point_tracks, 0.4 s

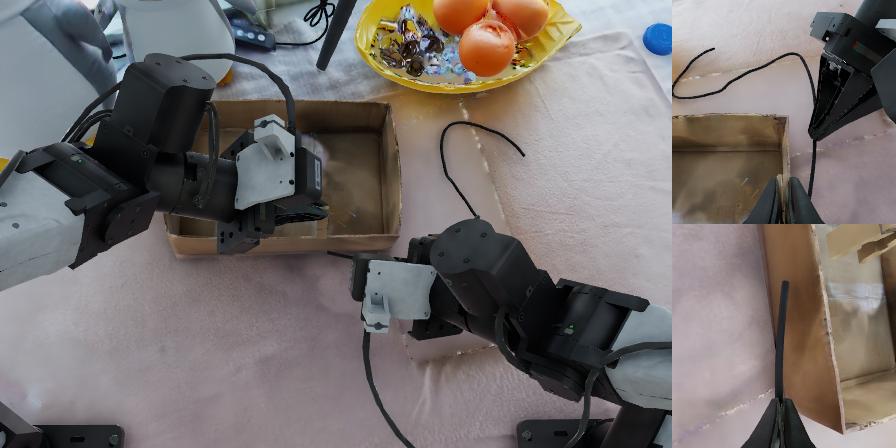R 62 45 679, -54 -21 81, 10 -98 -19, 3. L -22 -15 611, 83 15 54, 4 94 -33, 6. Camera 709, 5 -36 -93
0: (470.4, 299.0, 0.581)
1: (390.7, 275.0, 0.681)
2: (393.1, 255.1, 0.677)
10: (198.7, 186.3, 0.546)
11: (314.0, 221.0, 0.607)
12: (313.3, 196.7, 0.615)

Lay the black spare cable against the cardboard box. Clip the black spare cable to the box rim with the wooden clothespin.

0: (470.4, 295.7, 0.580)
1: (390.8, 271.2, 0.680)
2: (393.0, 253.6, 0.676)
10: (205.7, 187.4, 0.547)
11: (320.1, 219.0, 0.608)
12: (319.5, 200.1, 0.615)
